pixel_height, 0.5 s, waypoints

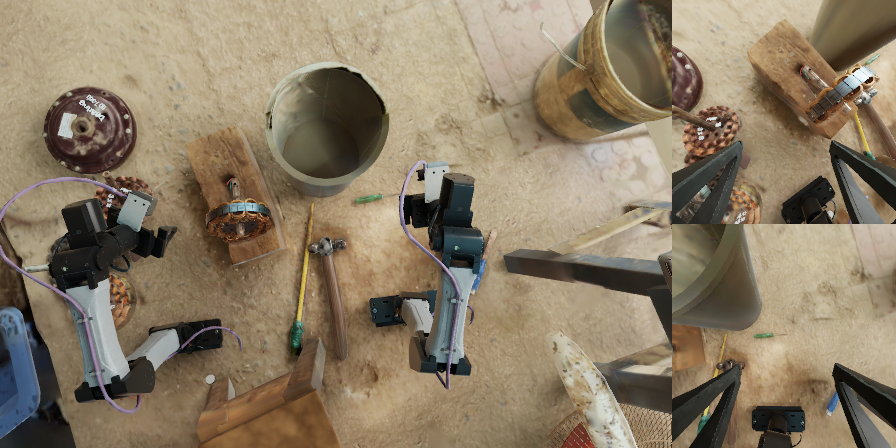R 211 990 111, -8 89 44, 99 2 14, 90. L -402 1017 54, 29 88 37, 91 -13 -40, 90. Camera 1305, 1 100 5, 100 -1 0

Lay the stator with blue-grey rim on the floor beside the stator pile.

L207207273503585470500
